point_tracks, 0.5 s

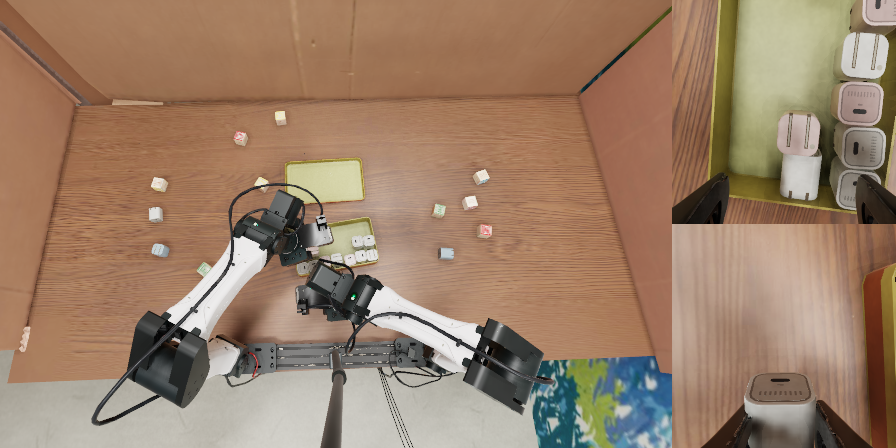R -16 185 845, -29 23 93, -7 -97 22, 29. L -81 52 857, 29 14 95, 27 94 -22, 58. Camera 932, 0 -29 -96
0: (344.9, 296.6, 0.734)
1: (330.5, 308.3, 0.840)
2: (329.1, 288.1, 0.850)
10: (282.9, 240.1, 0.743)
11: (307.6, 259.4, 0.848)
12: (300.1, 229.9, 0.865)

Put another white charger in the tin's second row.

0: (345.4, 283.8, 0.713)
1: (331.8, 296.0, 0.820)
2: (330.2, 279.9, 0.829)
10: (252.6, 230.9, 0.739)
11: (283.2, 247.8, 0.846)
12: (268.3, 221.3, 0.863)
